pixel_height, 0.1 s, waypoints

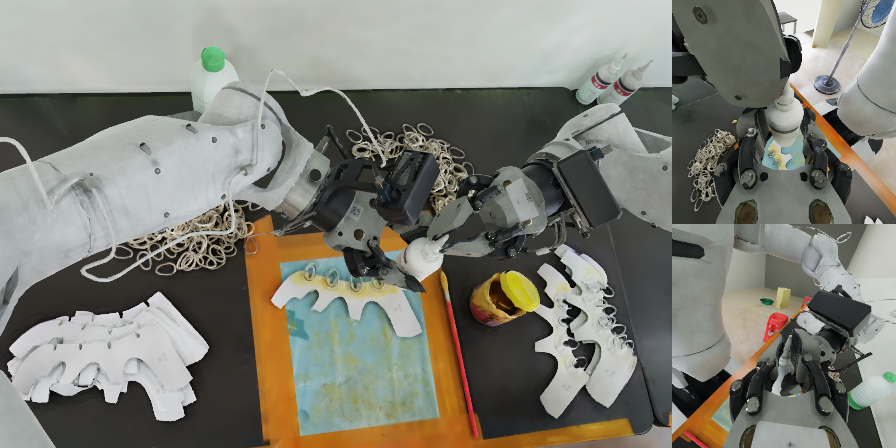R 190 542 186, -85 -13 -51, -49 -18 86, 10. L 192 621 185, 87 28 -41, -43 0 -90, 42. Camera 885, 14 93 34, 99 -15 0

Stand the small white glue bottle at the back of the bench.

R444242340501501499490 L425264266499500499480
